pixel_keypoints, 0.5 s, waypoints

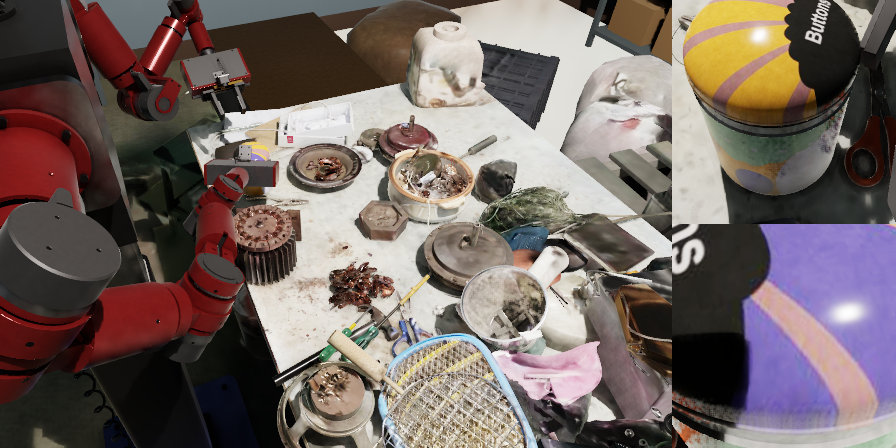R -203 -138 1256, -1 -26 97, 100 3 2, 77. L -253 -276 1292, 40 90 -18, -88 32 -35, 45. Camera 849, 0 -73 -68

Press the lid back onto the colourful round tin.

R408427501396414501434415501 L378268500384334501408326499
